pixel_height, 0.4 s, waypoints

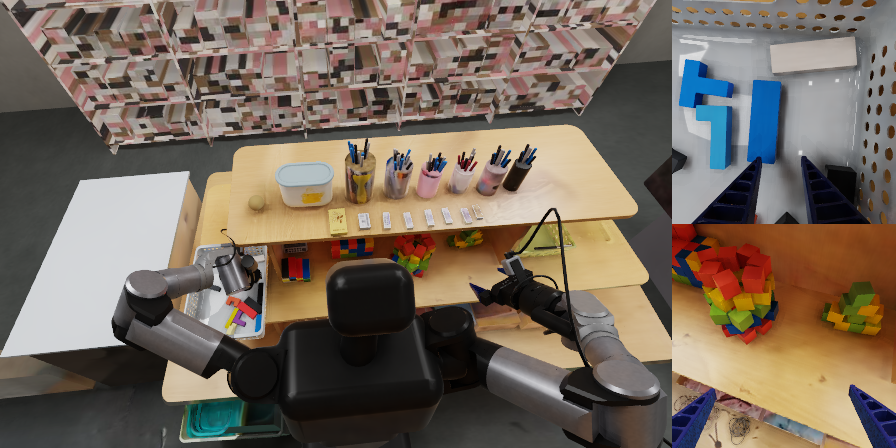R 420 948 462, -37 59 72, 89 0 46, 103. L -336 1111 541, -12 91 39, 98 6 16, 34. Camera 1151, -2 82 57, 100 2 0

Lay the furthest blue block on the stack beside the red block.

L242280036498511515501
